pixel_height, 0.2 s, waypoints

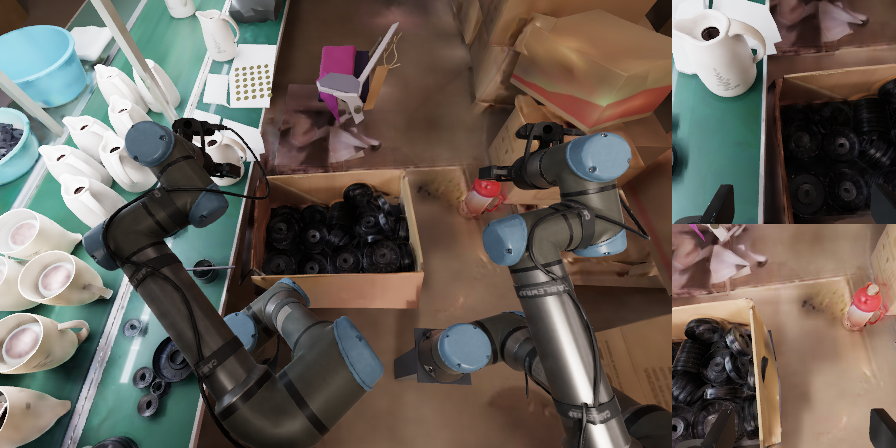R 407 649 474, 3 85 52, 100 1 -7, 88. L -316 676 509, 1 88 47, 100 1 -4, 88. Camera 1088, -1 88 47, 100 1 0

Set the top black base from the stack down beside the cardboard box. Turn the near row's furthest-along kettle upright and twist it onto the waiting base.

R497178434499500500460 L216176410499503501460
